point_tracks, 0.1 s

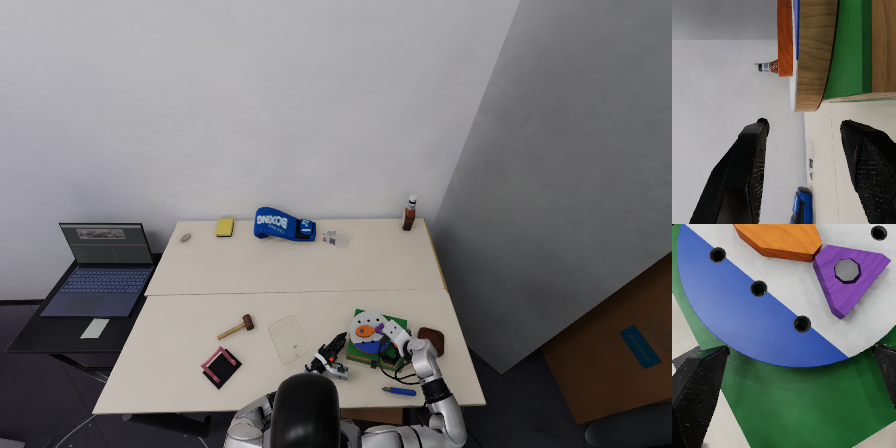R 167 391 932, -45 24 86, 68 -54 50, 82. L 26 379 956, 67 -53 51, -2 68 73, 40. Camera 1023, 0 -69 -73
0: (412.4, 349.5, 0.829)
1: (378.0, 356.6, 0.907)
2: (396.5, 333.1, 0.958)
10: (318.3, 366.2, 0.895)
11: (343.4, 341.3, 0.978)
12: (344.0, 334.2, 0.934)

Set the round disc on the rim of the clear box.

0: (408.1, 349.4, 0.831)
1: (373.7, 357.2, 0.906)
2: (391.8, 333.6, 0.960)
10: (318.3, 366.1, 0.895)
11: (343.4, 341.2, 0.978)
12: (344.0, 334.2, 0.935)
